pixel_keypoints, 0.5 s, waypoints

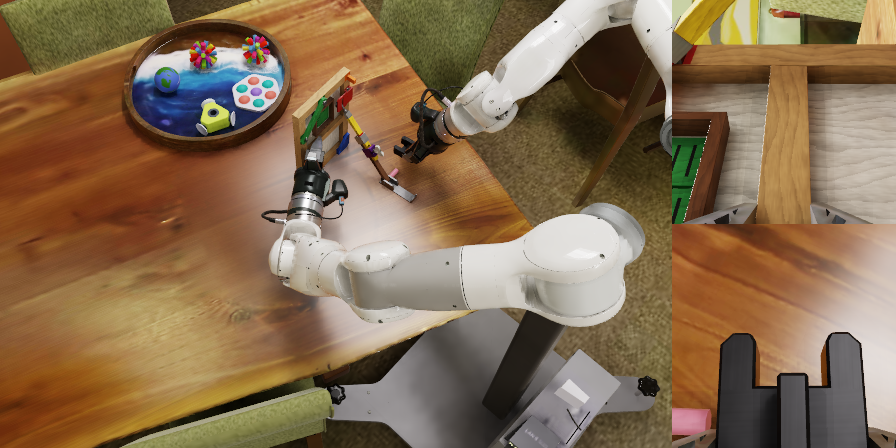R 176 -172 1437, -38 20 90, 60 -69 40, 46. L -41 -181 1383, 15 -87 47, -2 48 88, 18. Camera 1204, 0 -51 -86

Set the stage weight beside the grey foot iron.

R604397475573424483578415471 L473447500482384494482377506
